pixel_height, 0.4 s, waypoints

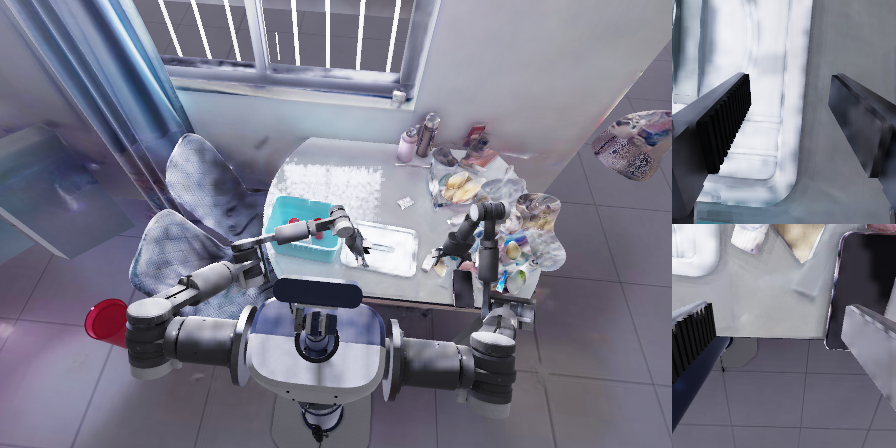R 437 1272 604, -2 100 -5, 100 2 -9, 75. L 149 1352 666, 37 93 -6, -12 -1 -99, 50. Camera 1428, 2 85 52, 100 -2 0

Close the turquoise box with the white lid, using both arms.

R446266156 L367262055502506499499
